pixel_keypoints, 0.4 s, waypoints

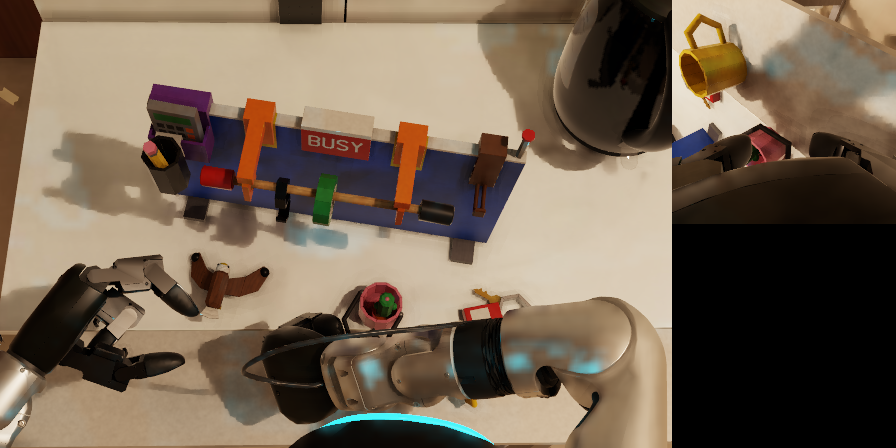R 14 136 844, 49 -1 87, -76 48 43, 41, tips -31 57 128, -29 107 123, -56 44 54. L -128 90 697, 93 26 26, 25 -97 7, 31, tips 7 66 131, 4 103 134, 43 41 59. Camera 871, 2 -40 -92

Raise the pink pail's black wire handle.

R447745511540665499494711510t500501500i500499500 L190615485345624508328704514t500501500i500499500m500500500
